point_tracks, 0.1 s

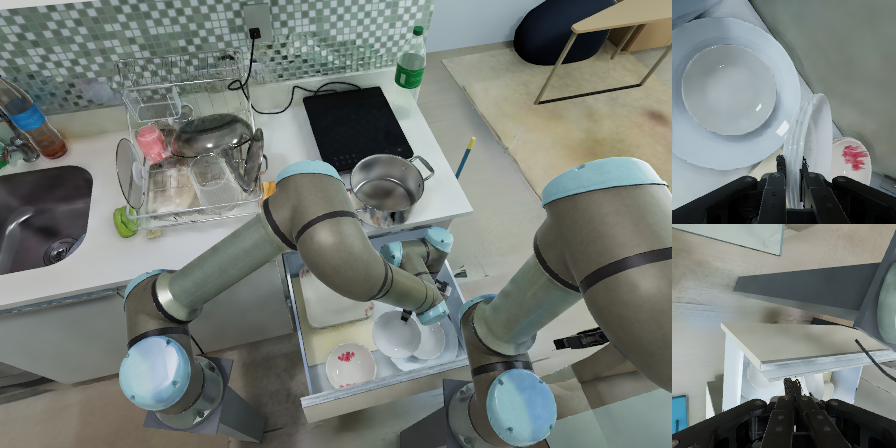R 532 284 909, -55 43 71, -80 -2 -60, 0. L 215 285 1189, -18 81 56, -42 46 -78, 12. Camera 949, 2 -55 -84
0: (614.8, 332.4, 0.823)
1: (562.5, 343.3, 0.915)
2: (558.7, 344.8, 0.903)
10: (417.2, 288.4, 1.121)
11: (404.1, 319.3, 1.176)
12: (407.0, 312.6, 1.202)

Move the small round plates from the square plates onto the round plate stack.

0: (614.9, 332.4, 0.823)
1: (562.6, 343.3, 0.915)
2: (558.8, 344.8, 0.903)
10: (417.1, 289.0, 1.124)
11: (408.3, 319.7, 1.182)
12: (408.9, 315.1, 1.199)
